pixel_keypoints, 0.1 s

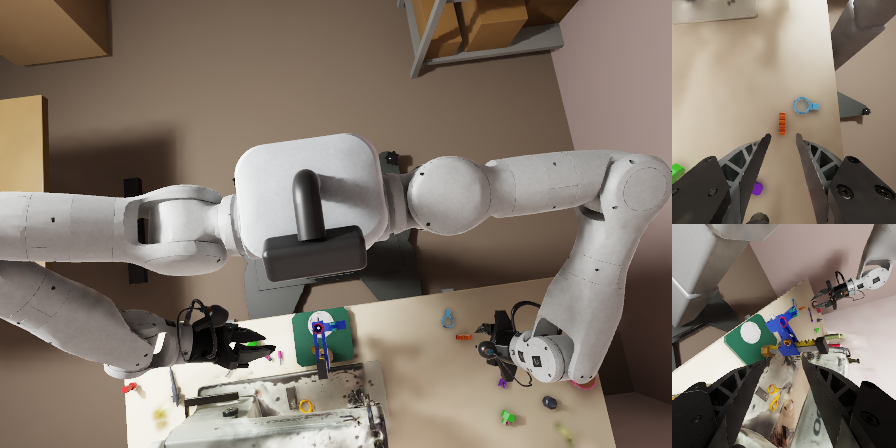R -149 254 821, 81 18 56, 50 28 -82, 49. L 345 283 935, -22 17 96, -5 -98 17, 37. Camera 1047, 0 -16 -99

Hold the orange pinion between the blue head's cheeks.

R372669528416669533433681534 L673683500640654501643694499
